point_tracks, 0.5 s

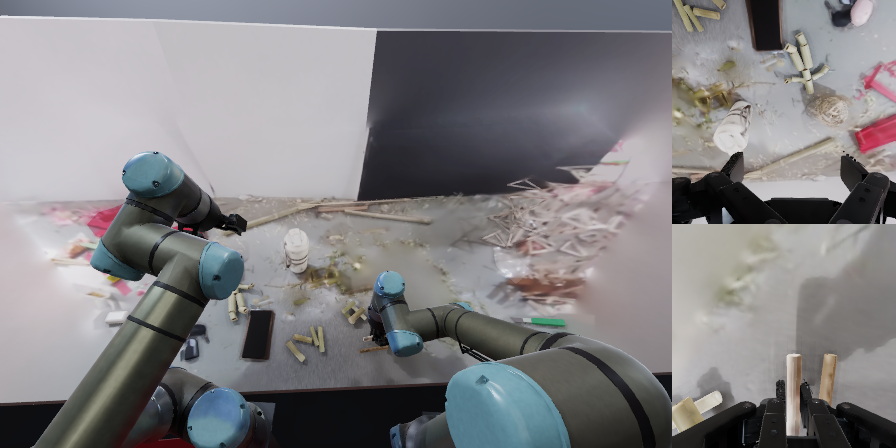R 128 372 953, -3 70 71, 22 70 -68, 15. L -291 16 736, -2 30 95, -100 -7 0, 88. Camera 962, 3 -70 -71
0: (379.6, 318.8, 0.868)
1: (372.9, 330.8, 0.965)
2: (376.3, 340.9, 0.941)
10: (202.9, 214.7, 0.621)
11: (201.7, 228.5, 0.736)
12: (243.5, 231.6, 0.736)

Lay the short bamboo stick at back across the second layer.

0: (367.4, 290.7, 0.883)
1: (365.0, 307.8, 0.974)
2: (362.7, 312.7, 0.961)
